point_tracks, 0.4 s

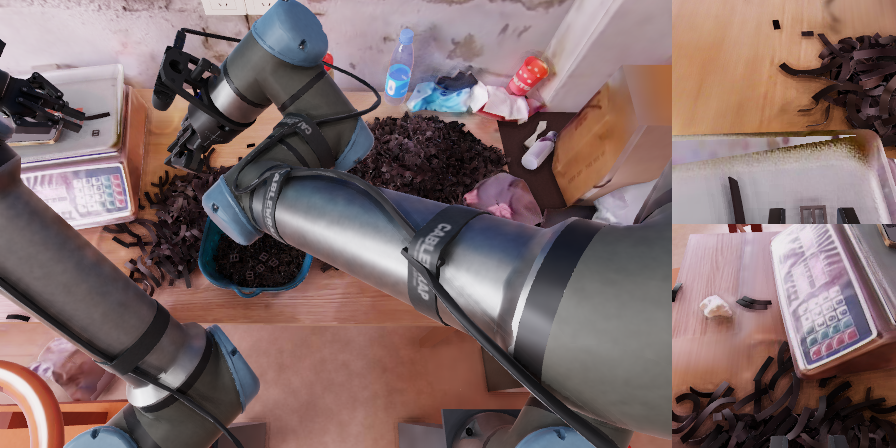R -259 -111 617, -71 31 63, 0 -90 45, 21. L -524 -208 773, 70 27 66, 8 89 -44, 27. Camera 750, 1 -44 -90
0: (213.6, 119.4, 0.542)
1: (172.8, 165.9, 0.608)
2: (177.7, 144.9, 0.627)
10: (-0.6, 91.3, 0.694)
11: (73.1, 130.1, 0.763)
12: (78.3, 112.1, 0.783)

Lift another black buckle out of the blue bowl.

0: (213.6, 119.4, 0.542)
1: (172.7, 166.1, 0.608)
2: (177.7, 144.8, 0.627)
10: (-11.6, 87.5, 0.684)
11: (63.9, 127.1, 0.753)
12: (69.5, 109.1, 0.774)
